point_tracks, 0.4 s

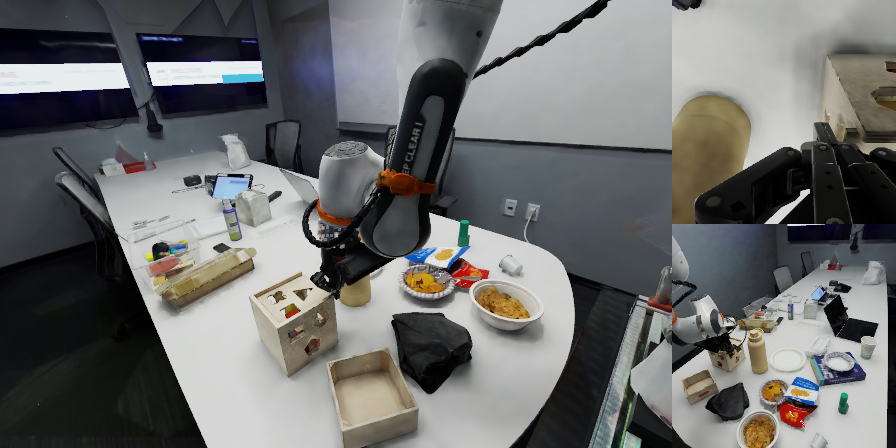R 0 159 652, -4 82 57, -79 32 -53, 0. Camera 542, -9 -90 -42
0: (338.5, 253.6, 0.583)
1: (339.4, 291.3, 0.657)
2: (332.4, 295.3, 0.646)

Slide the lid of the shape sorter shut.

0: (333.3, 251.8, 0.580)
1: (336.2, 291.5, 0.650)
2: (329.2, 295.5, 0.639)
